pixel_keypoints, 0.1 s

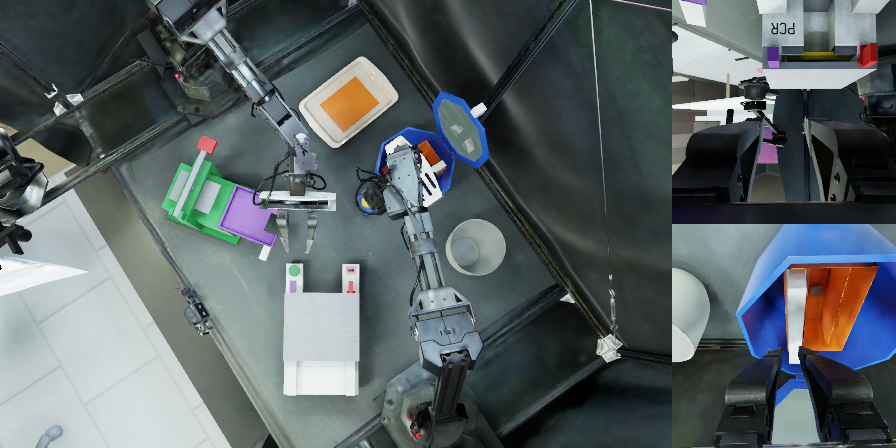R 192 -104 1172, 32 5 95, -51 -83 22, 15. L -78 48 1097, -1 95 32, 100 1 1, 31. Camera 1283, 1 -16 -99

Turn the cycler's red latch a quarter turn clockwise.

R578414460591431466585419463 L461450500476535500448535500
